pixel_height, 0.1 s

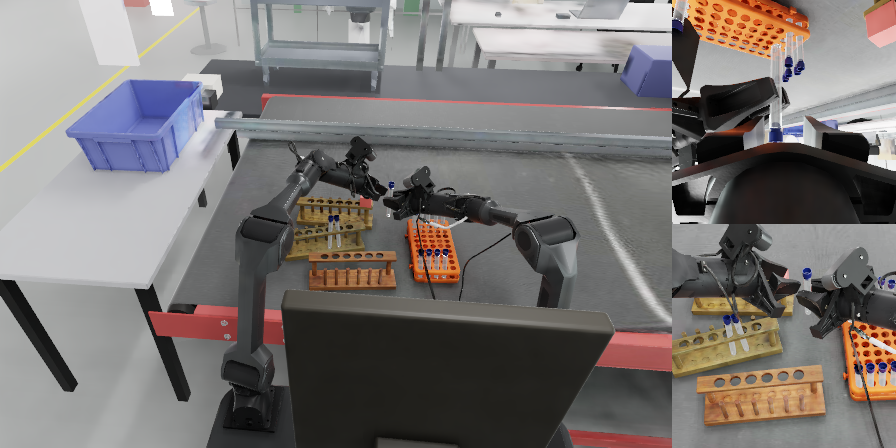R 152 723 1010, -74 31 60, -63 0 -78, 12. L 112 679 1003, 74 54 41, -48 -1 88, 35. Camera 927, 0 63 78, 100 0 0

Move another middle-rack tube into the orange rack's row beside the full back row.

R394199204500500500492 L366194229499500501501
